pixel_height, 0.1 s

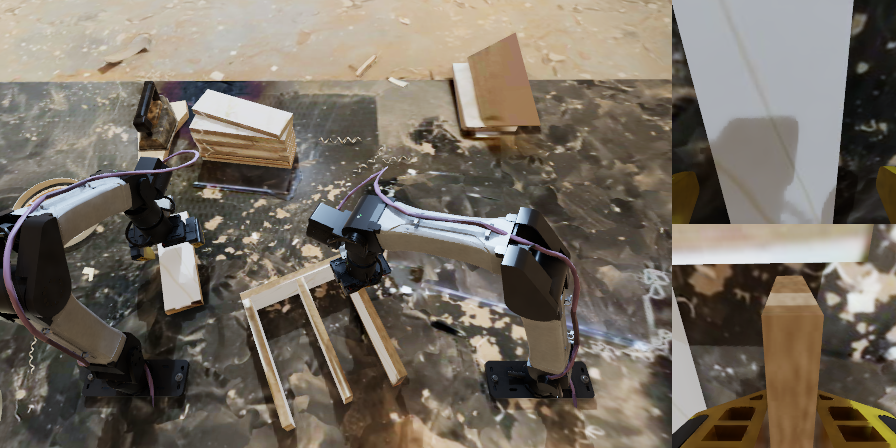R 34 778 325, -4 100 -4, 92 5 39, 16. L -379 809 430, 1 100 1, 96 -2 29, 93. Camera 859, -1 85 52, 100 1 0

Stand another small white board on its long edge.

R363286079502499494484 L172249051497499501501
